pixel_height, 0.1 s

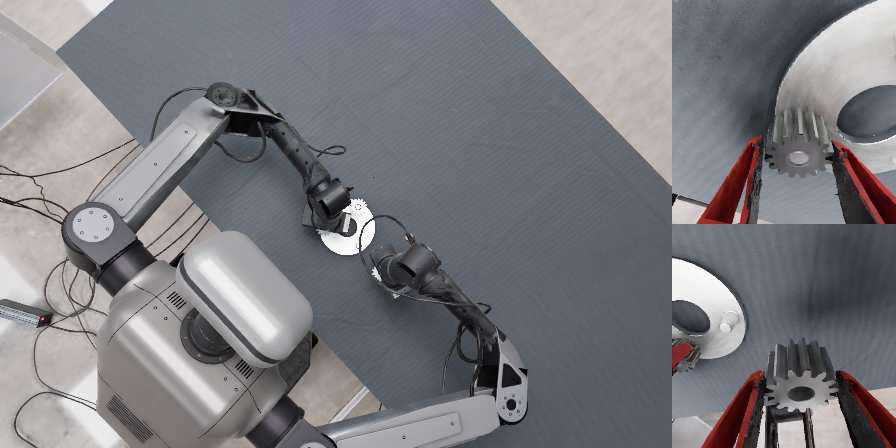R 104 1185 -62, -18 98 -10, 47 -1 -88, 42. L -21 1271 42, -5 98 -20, 98 1 -20, 42. Camera 1303, 1 100 4, 100 -1 0

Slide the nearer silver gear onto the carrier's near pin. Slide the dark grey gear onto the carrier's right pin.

R380273118500500500487 L325228031499500500514
